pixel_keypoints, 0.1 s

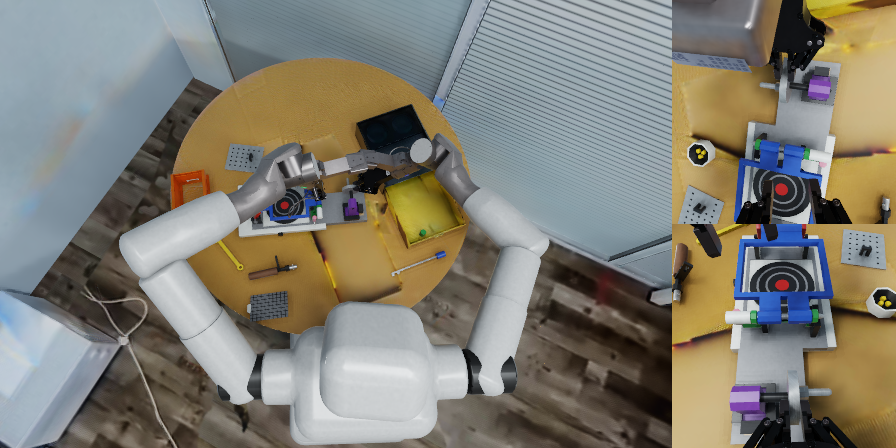R 63 -115 1204, -70 27 66, -8 -95 30, 10. L -42 -100 1092, 17 8 98, 26 96 -13, 33. Camera 1227, 0 -31 -95

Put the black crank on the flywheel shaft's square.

R551424500521449501521440499 L475434500487462499482431500
